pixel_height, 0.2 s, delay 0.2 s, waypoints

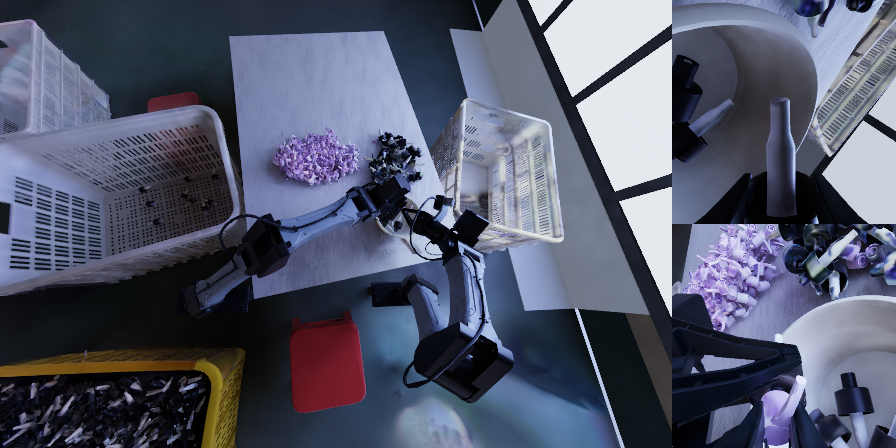R 292 616 235, -50 48 72, 74 67 7, 14. L 276 632 260, 71 66 24, 43 -68 59, 29. Camera 745, 9 95 29, 100 -9 0

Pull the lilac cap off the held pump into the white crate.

R409214132500501500486 L398205110499500500471
